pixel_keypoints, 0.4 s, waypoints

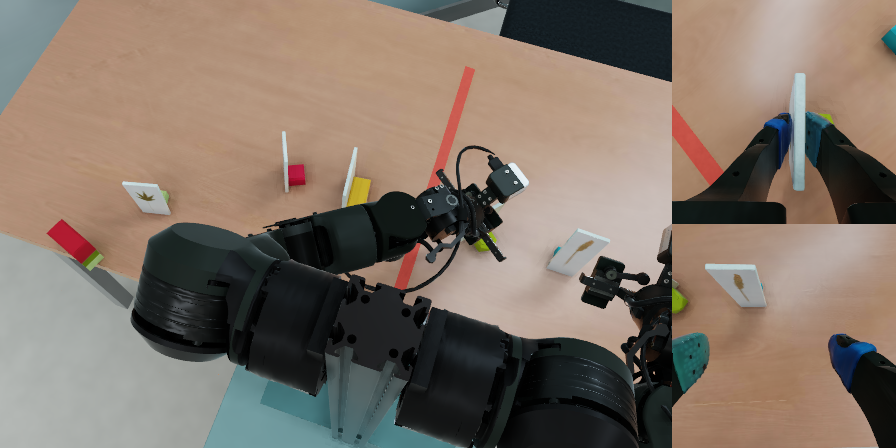R 390 74 785, 23 -24 94, 94 32 -14, 74. L 243 -16 974, 54 -2 84, 51 81 -31, 5. Camera 970, 0 -40 -92

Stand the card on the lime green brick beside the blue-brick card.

R824637500760566500836604500 L623488506659508500641468509
